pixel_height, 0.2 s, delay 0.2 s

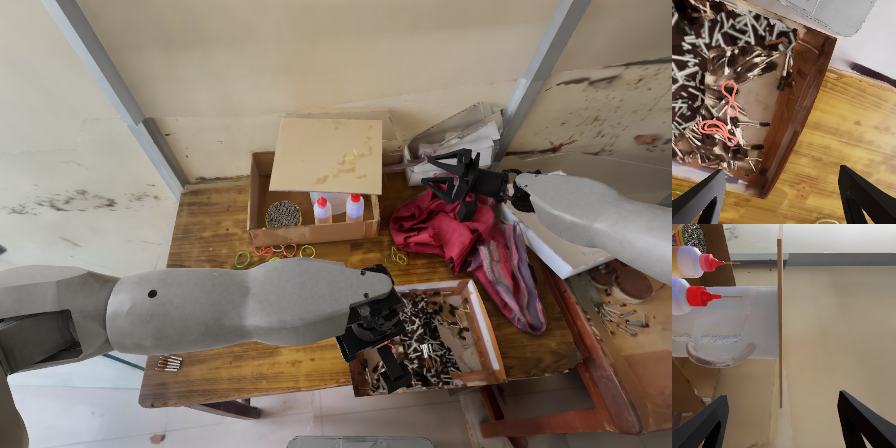R 199 551 506, -96 0 29, 0 -100 0, 69. L 45 637 167, -1 100 0, -91 -1 -42, 69. Base. Head 0 57. Camera 783, -1 83 55, 100 2 0

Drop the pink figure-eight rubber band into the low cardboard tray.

R430172232500500500501 L366337148500500500501 B500500500 E500500
